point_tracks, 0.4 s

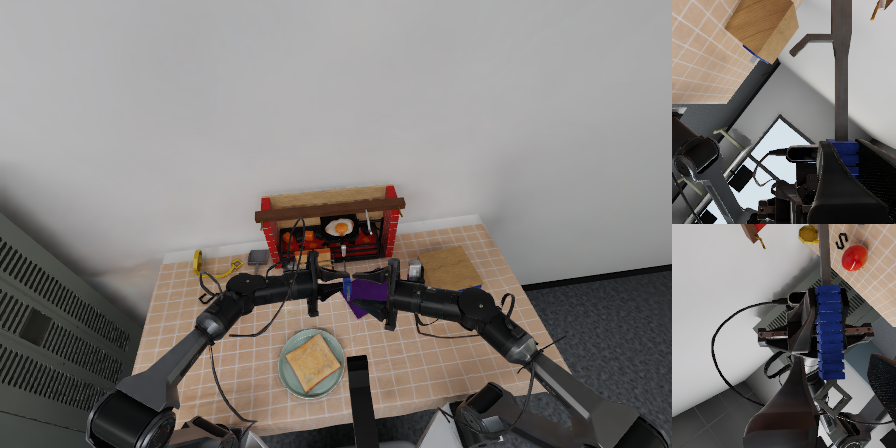R 50 135 667, -91 -8 41, -1 99 16, 50. L 15 125 724, 92 -7 39, 0 -98 -18, 18. Camera 939, -3 -65 -76
0: (419.2, 299.5, 0.618)
1: (360.7, 273.1, 0.661)
2: (359.9, 305.5, 0.673)
10: (290.8, 287.3, 0.678)
11: (342.9, 271.4, 0.721)
12: (342.8, 287.5, 0.727)

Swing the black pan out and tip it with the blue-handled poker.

0: (410.2, 298.3, 0.626)
1: (353.5, 271.7, 0.671)
2: (352.7, 303.7, 0.683)
10: (290.8, 287.2, 0.678)
11: (342.9, 275.2, 0.722)
12: (342.8, 283.7, 0.726)
